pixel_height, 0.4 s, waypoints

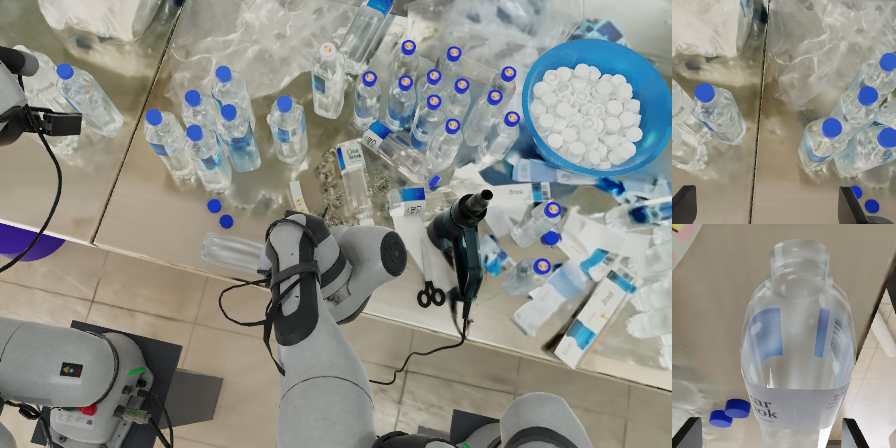R -136 1153 278, -64 75 19, -25 4 -97, 89. L -423 820 404, 13 87 47, 97 -2 -22, 90. Camera 1217, 0 96 28, 100 0 0

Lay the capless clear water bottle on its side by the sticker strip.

R273253117496498502501
